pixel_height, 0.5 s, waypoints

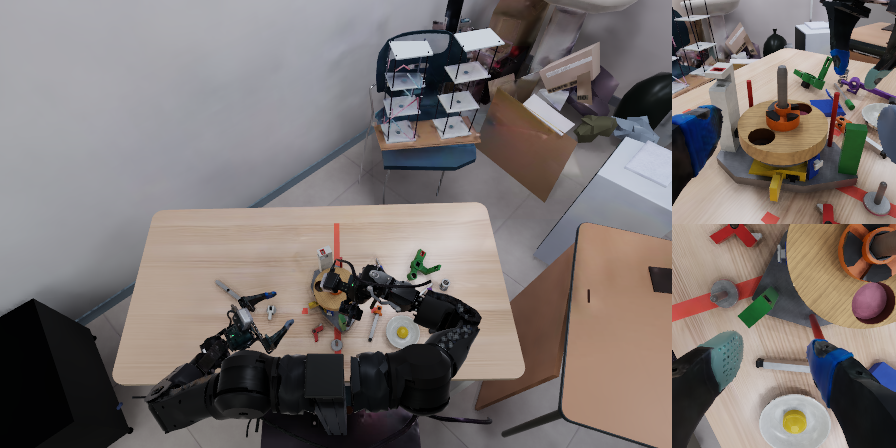R 6 1060 384, -29 96 6, 30 3 95, 39. L -165 1021 362, 83 -6 55, 56 0 -83, 83. Camera 1224, -2 86 52, 100 2 0

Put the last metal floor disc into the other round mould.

R349332136509505533488 L282308203500500500501
